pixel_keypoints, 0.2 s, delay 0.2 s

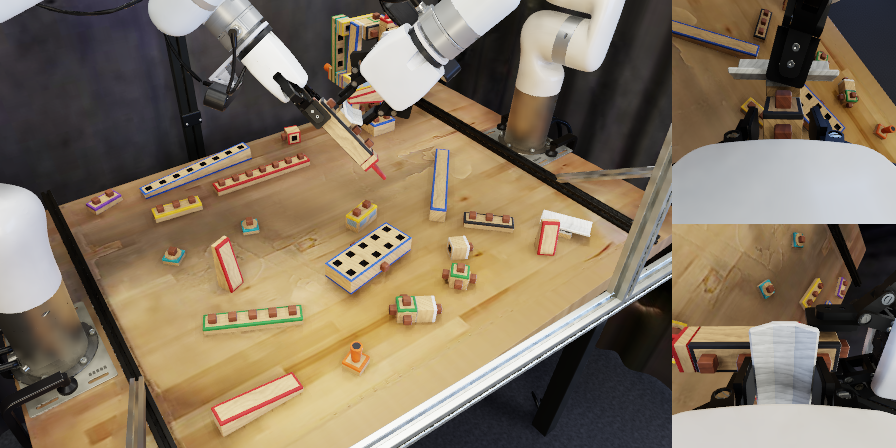R 30 -196 938, -70 49 52, -69 -66 -30, 44. L -26 -186 945, 67 67 30, 0 41 -91, 48. Camera 700, 0 -77 -64

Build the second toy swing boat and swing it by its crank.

R571261500521334493514322507 L414231478464320475466307482
